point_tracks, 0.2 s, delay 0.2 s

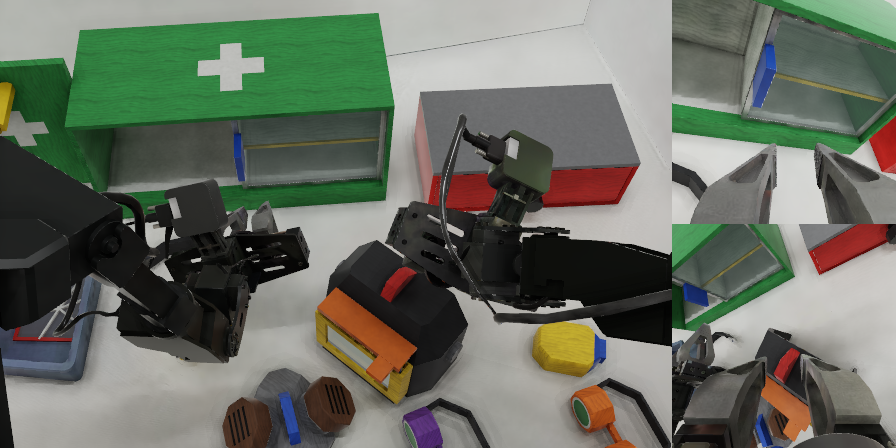R 93 31 734, -29 0 96, 88 39 26, 30. L -93 -10 837, 12 -57 81, 95 -17 -26, 23. Camera 826, 0 -55 -83
0: (486.0, 260.5, 0.619)
1: (407.1, 244.9, 0.728)
2: (449.3, 264.0, 0.741)
10: (230.6, 281.9, 0.740)
11: (272.6, 211.6, 0.831)
12: (237.7, 218.3, 0.842)

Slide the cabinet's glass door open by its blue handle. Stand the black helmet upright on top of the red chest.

0: (383.6, 233.0, 0.623)
1: (371.1, 255.6, 0.744)
2: (415.6, 286.5, 0.727)
10: (239.5, 265.9, 0.782)
11: (258.3, 187.0, 0.865)
12: (219.3, 189.5, 0.862)
